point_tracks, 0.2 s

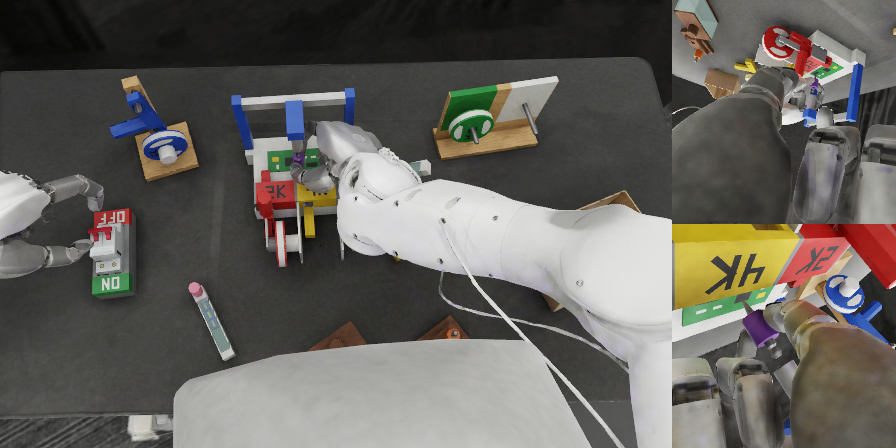R -59 -100 863, -59 12 80, -31 88 -36, 15, tips -37 -81 196, -35 -104 194, -16 -72 106, 1 -77 95, 21 -84 84. L -291 2 657, 37 16 91, 14 -98 12, 33, tips -46 74 198, -44 117 198, -17 71 106, 1 78 96, 18 81 87. Camera 840, 0 -37 -93
0: (344.6, 140.7, 0.767)
1: (301.7, 149.7, 0.869)
2: (294.0, 169.0, 0.857)
3: (-0.037, -0.081, 0.196)
4: (-0.035, -0.104, 0.194)
5: (-0.016, -0.072, 0.106)
6: (0.001, -0.077, 0.095)
7: (0.021, -0.084, 0.084)
10: (-8.2, 205.9, 0.547)
11: (91.7, 203.3, 0.660)
12: (82.8, 248.1, 0.654)
13: (-0.046, 0.074, 0.198)
14: (-0.044, 0.117, 0.198)
15: (-0.017, 0.071, 0.106)
16: (0.001, 0.078, 0.096)
17: (0.018, 0.081, 0.087)

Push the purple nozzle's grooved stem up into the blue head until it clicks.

0: (345.2, 139.2, 0.765)
1: (300.4, 152.4, 0.864)
2: (296.1, 163.4, 0.857)
10: (-8.0, 205.9, 0.547)
11: (91.9, 202.7, 0.660)
12: (82.7, 248.9, 0.654)
14: (-0.044, 0.116, 0.198)
